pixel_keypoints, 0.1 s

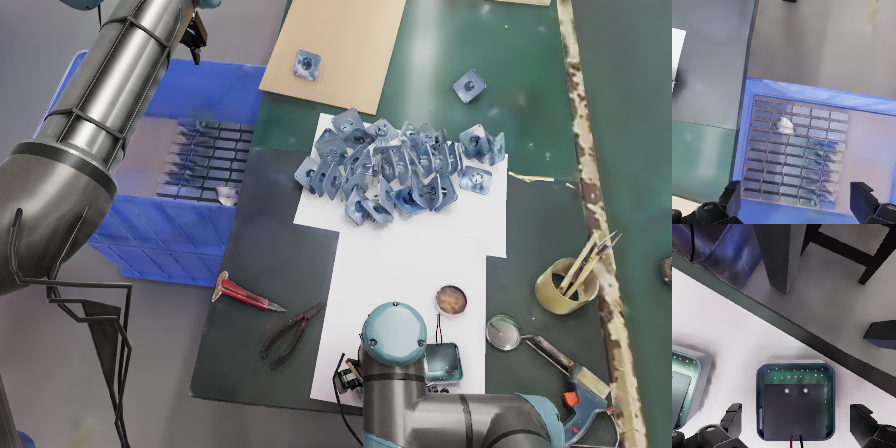R 72 266 828, 0 45 89, -93 32 -16, 87. L -310 -309 895, 0 45 89, -100 2 -2, 88. Camera 902, 0 -45 -89

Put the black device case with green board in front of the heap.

R546707505 L317178500
